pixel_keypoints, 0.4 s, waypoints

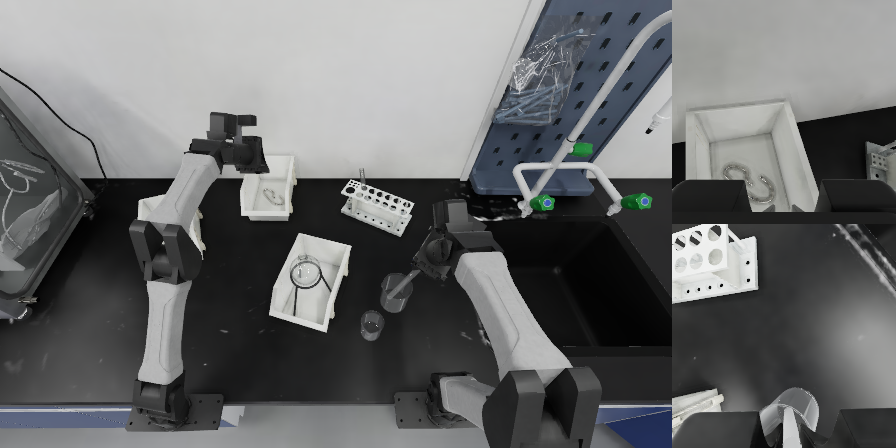R 196 110 761, 0 14 99, 82 56 -8, 12. L -213 -158 941, 37 -16 92, 93 8 -36, 14. Camera 812, 0 -62 -78

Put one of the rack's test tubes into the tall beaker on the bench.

R595569500571558501590578499 L401419484434418484421417487
